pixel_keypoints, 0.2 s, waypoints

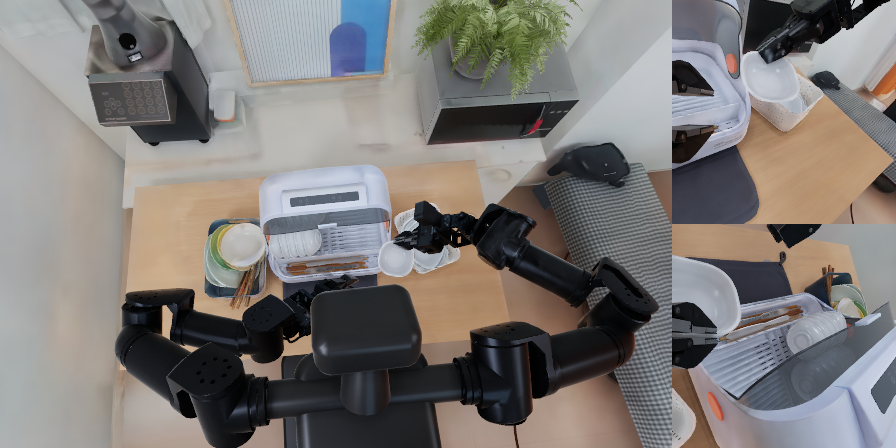R 178 50 1131, -71 19 68, 20 -87 45, 4. L 38 160 1084, 63 -25 73, -17 88 45, 26. Camera 1294, -2 -32 -95

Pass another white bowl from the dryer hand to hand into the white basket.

R625503526585522521585514517 L468614485498600488501575485
